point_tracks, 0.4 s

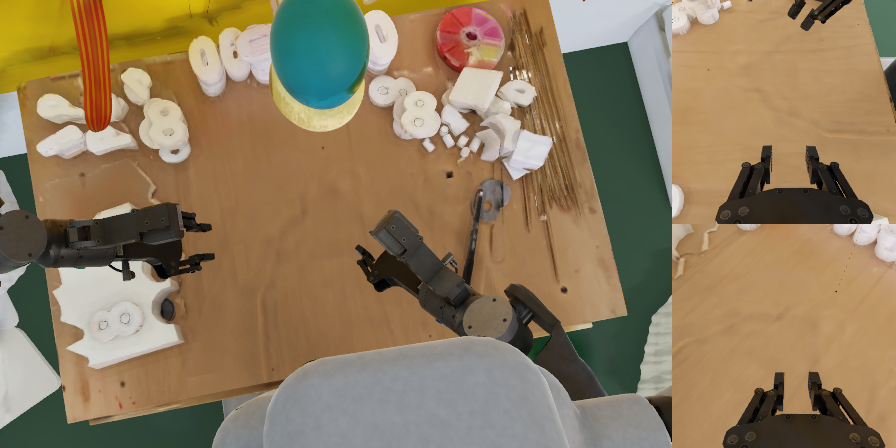R 48 28 1175, -55 -39 74, 67 -73 12, 23. L -176 25 1125, 73 1 68, 12 98 -15, 32. Camera 1248, 0 -16 -99
0: (424.5, 282.0, 1.086)
1: (360.0, 255.5, 1.172)
2: (380.6, 232.8, 1.177)
10: (121.6, 243.0, 1.043)
11: (205.5, 262.2, 1.121)
12: (201.5, 223.5, 1.129)

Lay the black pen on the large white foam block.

0: (439.3, 296.9, 1.088)
1: (384.1, 254.2, 1.177)
2: (414.0, 236.9, 1.181)
10: (121.5, 243.1, 1.043)
11: (205.4, 262.1, 1.121)
12: (201.5, 223.7, 1.128)
